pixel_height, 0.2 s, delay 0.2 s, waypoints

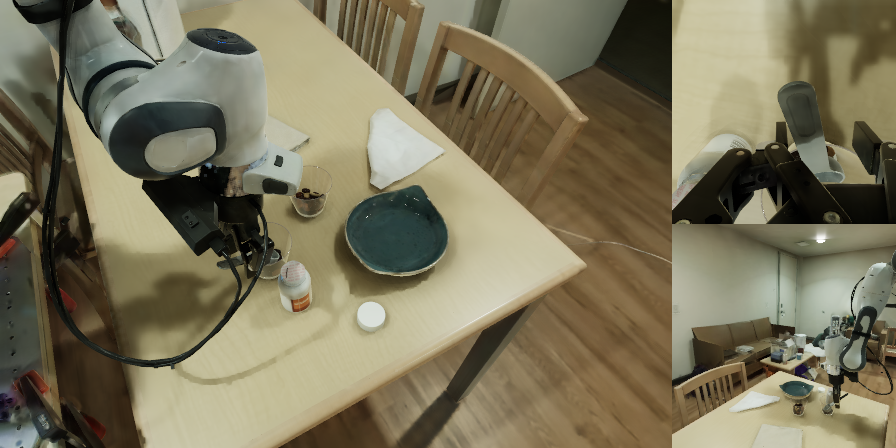R -148 554 376, -10 99 -11, -67 2 74, 52. Camera 620, 0 78 63, 100 0 0

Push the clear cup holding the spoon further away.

R270246056499502503499
